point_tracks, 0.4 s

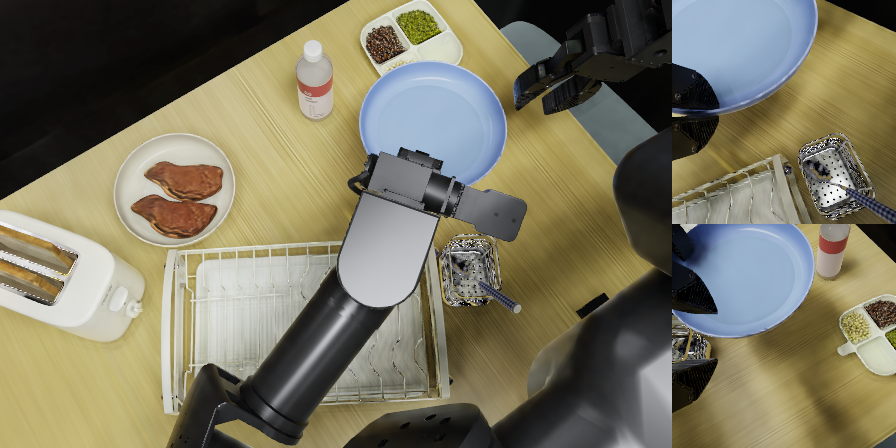R 270 -167 849, -36 29 89, 93 7 35, 41. L 106 -51 881, 12 -4 99, -32 94 8, 5. Camera 1056, 0 -30 -95
0: (599.5, 53.4, 0.743)
1: (516.5, 97.5, 0.839)
2: (553.2, 103.9, 0.860)
10: (411.2, 186.0, 0.762)
11: (408.5, 196.2, 0.882)
12: (414.4, 179.3, 0.881)

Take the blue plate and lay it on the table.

0: (574.3, 69.4, 0.781)
1: (497.9, 111.3, 0.876)
2: (533.1, 117.3, 0.897)
10: (411.2, 185.9, 0.763)
11: (409.0, 194.3, 0.882)
12: (413.7, 180.8, 0.881)
